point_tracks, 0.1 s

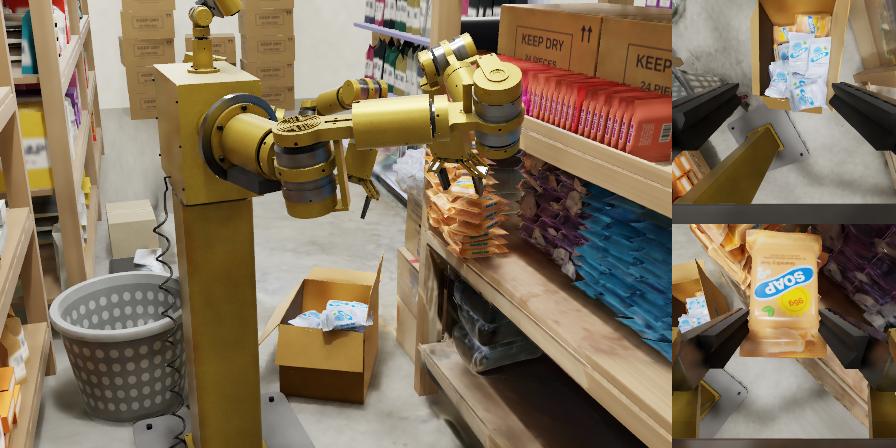R 296 -78 1678, 31 61 73, 87 13 -48, 67. L 28 -30 2063, -22 84 50, 96 28 -4, 86. Camera 687, 0 -94 -34
0: (453.4, 155.2, 1.591)
1: (446.0, 188.3, 1.699)
2: (481.7, 192.3, 1.657)
10: (355.5, 176.9, 2.002)
11: (363.7, 218.6, 2.060)
12: (327.9, 208.3, 2.065)

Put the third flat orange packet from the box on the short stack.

0: (454.6, 157.4, 1.629)
1: (460.0, 191.0, 1.724)
2: (477.0, 194.1, 1.696)
10: (355.0, 178.1, 2.000)
11: (363.2, 219.9, 2.058)
12: (327.1, 209.3, 2.063)
